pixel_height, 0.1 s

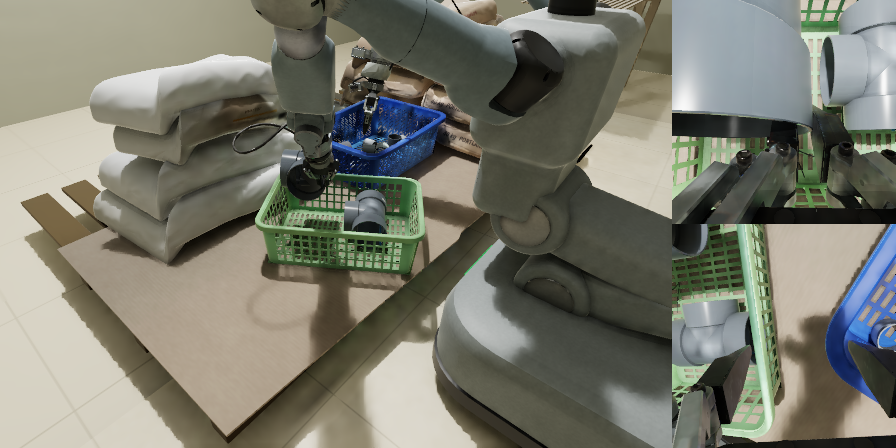R 96 498 1226, -18 96 -22, 15 24 96, 71. L -31 545 949, 6 86 51, 99 -1 -11, 10. Camera 756, 0 58 82, 100 0 0

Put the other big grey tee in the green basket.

R366130258500500500499 L325194182499502500490
